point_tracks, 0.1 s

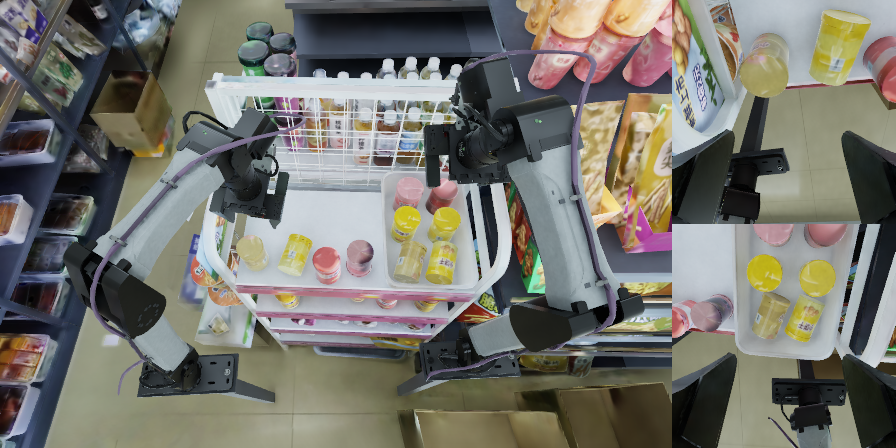R 219 -81 684, -2 -1 100, 100 -5 2, 87. L -172 -11 780, 2 28 96, 99 15 -6, 87. Camera 896, -1 -46 -89
0: (482.2, 171.4, 0.564)
1: (426.2, 181.3, 0.683)
2: (484.1, 178.5, 0.685)
10: (238.2, 199.2, 0.665)
11: (278.7, 222.6, 0.777)
12: (228.9, 215.0, 0.783)

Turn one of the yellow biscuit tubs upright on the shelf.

10: (257.9, 200.1, 0.700)
11: (294.8, 228.1, 0.805)
12: (247.8, 219.3, 0.818)
